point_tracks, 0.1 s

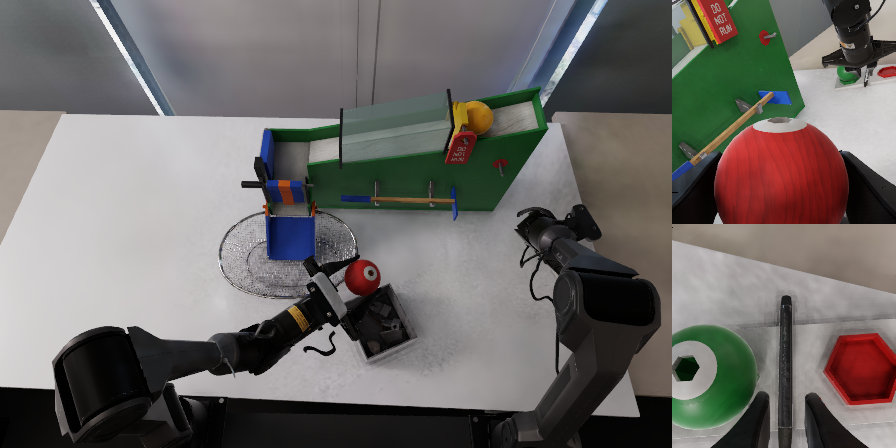R 495 63 895, 58 26 77, 22 86 -45, 20. L 50 96 721, 79 -48 39, 54 84 -7, 65. Camera 875, -2 -46 -89
0: (547.3, 240.0, 0.802)
1: (552.2, 244.1, 0.904)
2: (560.7, 260.2, 0.886)
10: (309.4, 314.5, 0.675)
11: (376.3, 297.0, 0.718)
12: (350.5, 257.1, 0.724)

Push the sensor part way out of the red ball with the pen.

0: (548.5, 241.6, 0.815)
1: (552.9, 245.4, 0.917)
2: (561.3, 261.5, 0.899)
10: (309.3, 314.6, 0.675)
11: (374.5, 294.3, 0.719)
12: (352.3, 259.8, 0.724)
